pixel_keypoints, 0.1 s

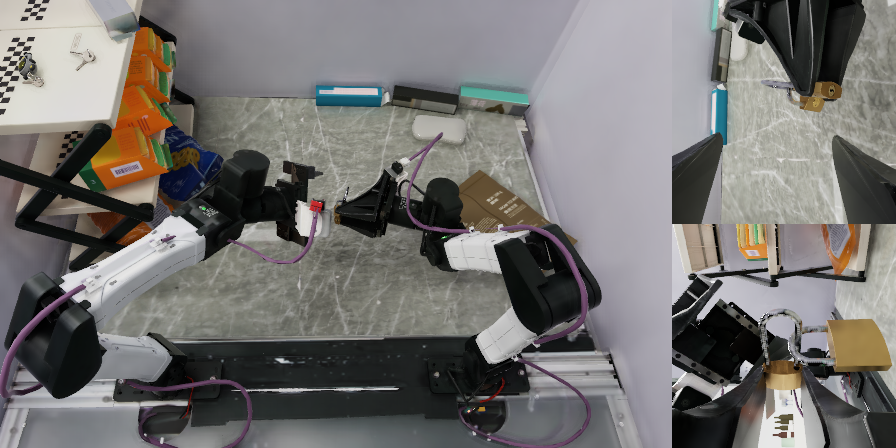R 17 -23 884, -96 -24 15, -1 53 85, 29. L -35 -49 862, 84 -7 54, -5 98 22, 88. Camera 943, 4 -51 -86

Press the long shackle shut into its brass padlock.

R569505500509478514508487486 L428452501482511486488424525
